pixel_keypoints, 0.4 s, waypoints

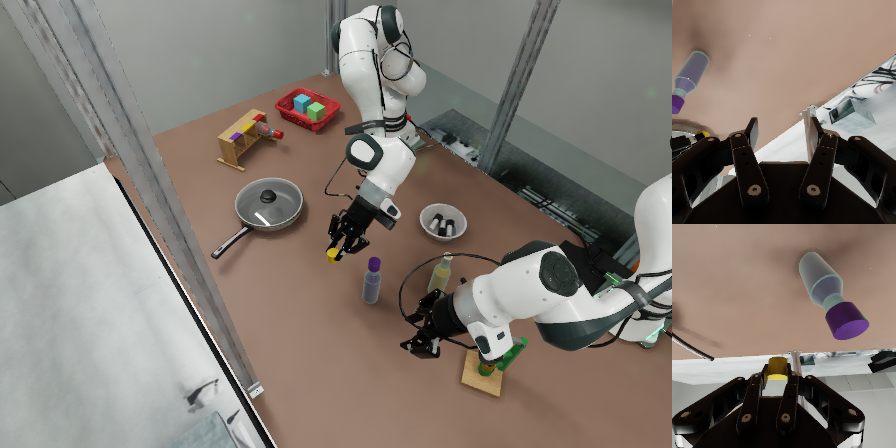R -4 81 1099, -54 81 22, 62 56 -55, 34. L 152 229 831, -49 45 75, -29 72 -63, 59. Camera 1100, 0 -65 -76

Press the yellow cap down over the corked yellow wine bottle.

R584455444555506441559513458 L611638500568685502575640498
